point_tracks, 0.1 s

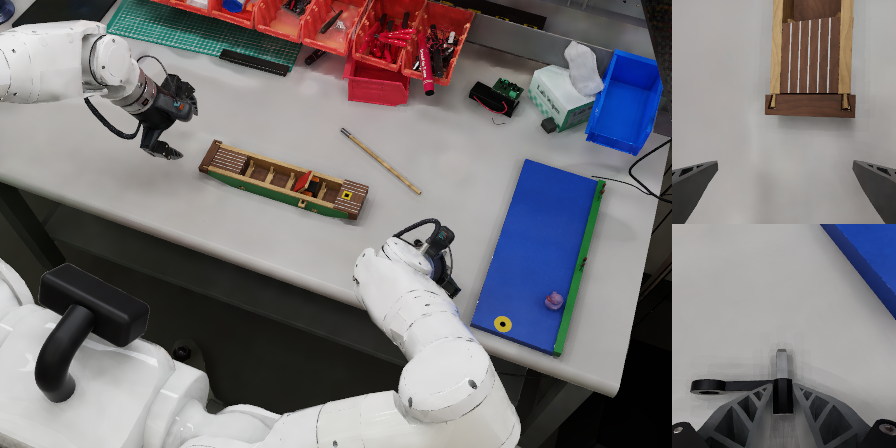R 178 73 1313, 35 -4 93, 74 63 -25, 12. L -289 -174 1374, 31 30 90, -30 93 -21, 81. Camera 1181, 0 -51 -86
0: (417.4, 270.7, 1.201)
1: (427.1, 258.4, 1.317)
2: (440.3, 269.5, 1.309)
10: (150.8, 104.8, 1.265)
11: (175.5, 157.1, 1.363)
12: (193.7, 109.1, 1.384)

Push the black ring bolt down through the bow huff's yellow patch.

0: (417.6, 269.5, 1.195)
1: (429.8, 259.4, 1.310)
2: (438.2, 266.4, 1.305)
10: (150.9, 104.8, 1.265)
11: (175.7, 157.1, 1.363)
12: (193.8, 109.1, 1.384)
